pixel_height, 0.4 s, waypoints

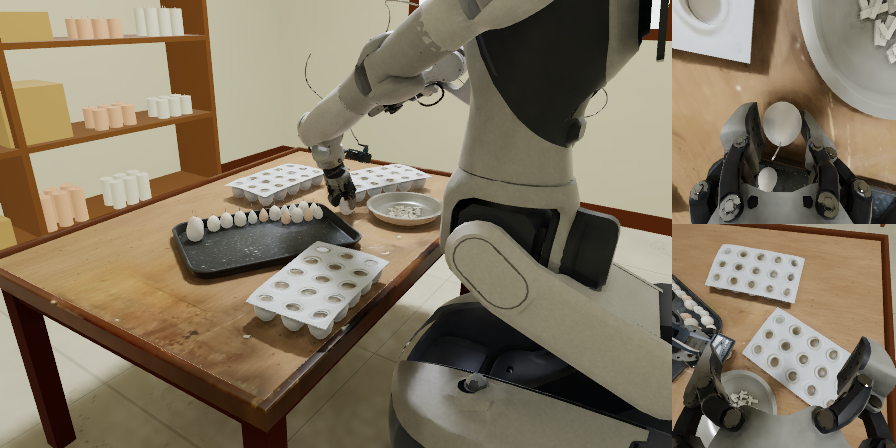R 114 259 1421, -77 54 34, 40 0 92, 126. L 34 482 1266, 30 91 29, 69 1 -73, 40. Camera 509, 0 39 92, 100 0 0

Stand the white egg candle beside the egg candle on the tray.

L347204028500500500493
